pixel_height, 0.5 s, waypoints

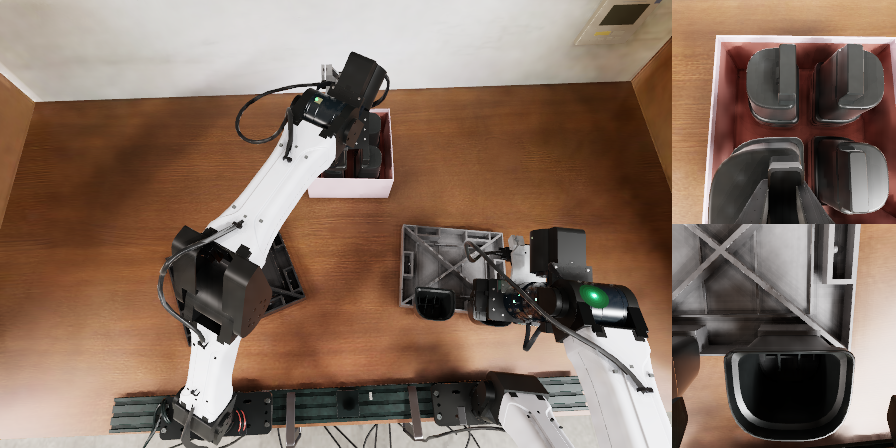R 291 668 116, 1 99 16, 100 0 -9, 95. L 0 594 433, -1 82 57, 100 1 1, 11. Camera 794, -1 93 37, 100 1 0

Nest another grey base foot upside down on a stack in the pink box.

R493306086500500500501 L338137181505502497489
